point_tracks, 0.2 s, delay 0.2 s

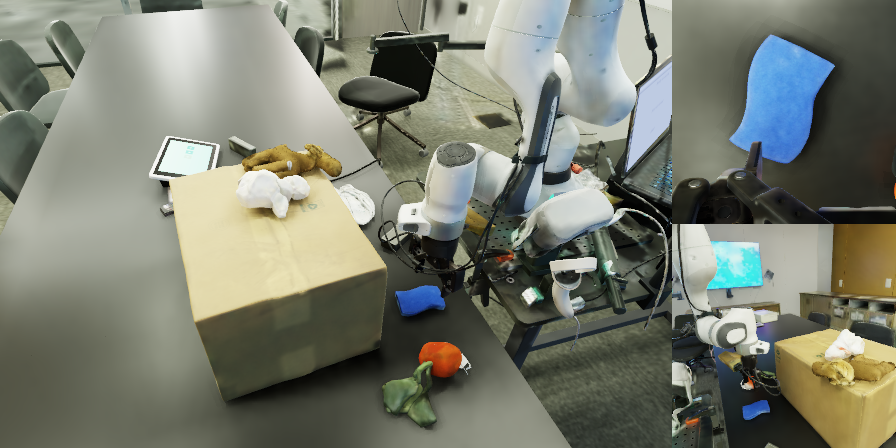R 218 135 993, 1 77 64, 53 54 -65, 85. Camera 845, 0 -77 -64
0: (439.3, 244.6, 0.916)
1: (416.6, 269.1, 1.028)
2: (447.5, 298.4, 0.959)

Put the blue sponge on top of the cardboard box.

0: (431.8, 246.6, 0.948)
1: (411.7, 270.3, 1.060)
2: (439.7, 299.3, 0.988)
